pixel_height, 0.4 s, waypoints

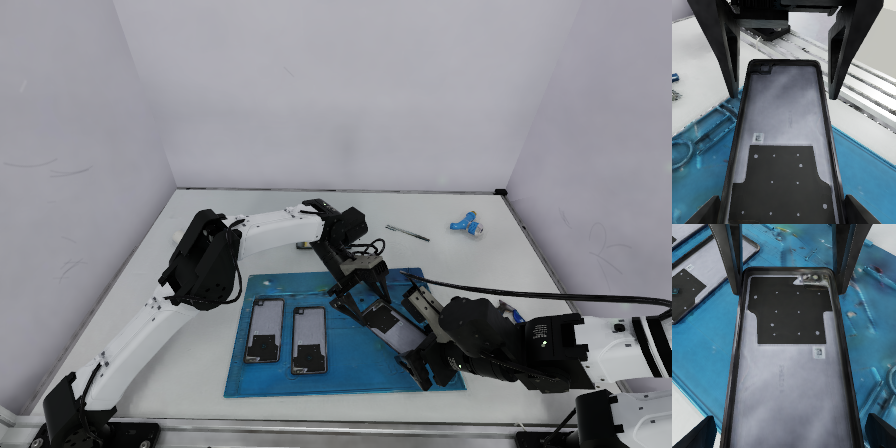R 155 574 322, -48 71 51, 73 0 68, 89. L 85 574 398, 60 47 -65, -73 -2 -69, 74. Camera 656, 1 65 76, 100 -1 0

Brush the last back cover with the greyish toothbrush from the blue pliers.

R421332114500497492461 L373310079503500502489
